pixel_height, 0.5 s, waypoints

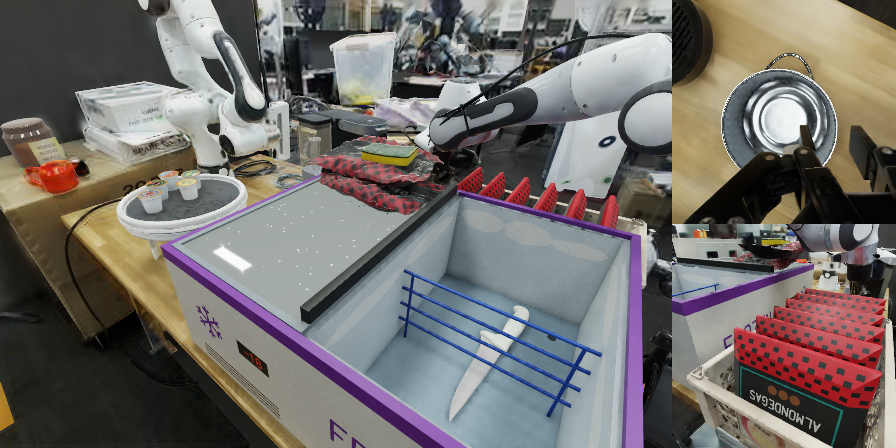R 288 431 971, -8 96 26, 97 14 -20, 33. Camera 553, -1 50 87, 100 1 0

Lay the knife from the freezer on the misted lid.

R437167213496536499499
